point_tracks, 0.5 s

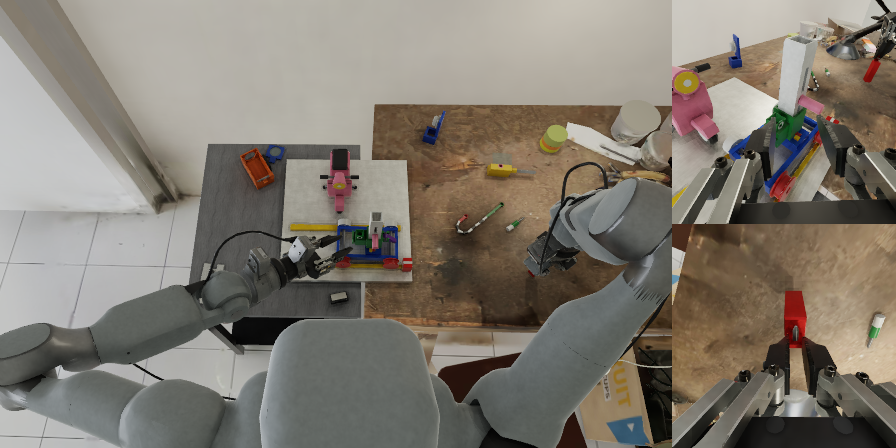R 500 84 1190, 22 26 94, -55 -76 34, 14. L 17 46 1149, 79 -32 53, 58 66 -48, 36. Camera 1229, -1 -40 -91
0: (557.5, 248.7, 1.077)
1: (552.6, 265.3, 1.184)
2: (542.6, 254.1, 1.195)
10: (300.2, 262.8, 1.086)
11: (350.9, 252.3, 1.136)
12: (336.5, 235.8, 1.162)

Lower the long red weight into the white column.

0: (524.5, 232.8, 1.029)
1: (519.0, 246.5, 1.141)
2: (511.7, 240.8, 1.146)
10: (293.2, 251.2, 1.106)
11: (343.2, 231.0, 1.139)
12: (327.7, 218.3, 1.172)
